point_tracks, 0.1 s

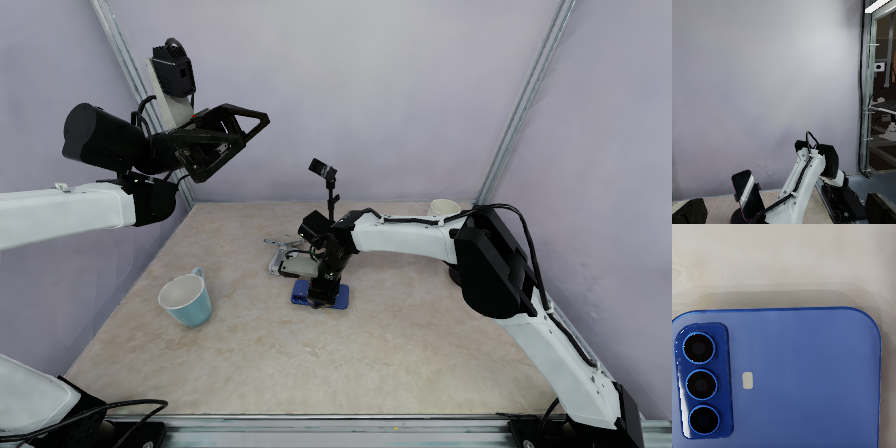R -47 178 652, -32 70 64, 11 -64 76, 71. L -122 -132 353, 96 -13 -26, -12 63 -77, 91. Camera 575, 0 -77 -64
0: (332.2, 265.0, 0.576)
1: (314.9, 308.0, 0.618)
2: (320.6, 278.2, 0.687)
10: (181.4, 148.1, 0.383)
11: (232.0, 145.8, 0.310)
12: (263.0, 118.7, 0.395)

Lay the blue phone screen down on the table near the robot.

0: (331.5, 270.5, 0.579)
1: (315.5, 306.3, 0.634)
2: (318.4, 289.6, 0.673)
10: (179.8, 146.0, 0.380)
11: (230.6, 140.9, 0.306)
12: (261.3, 114.3, 0.392)
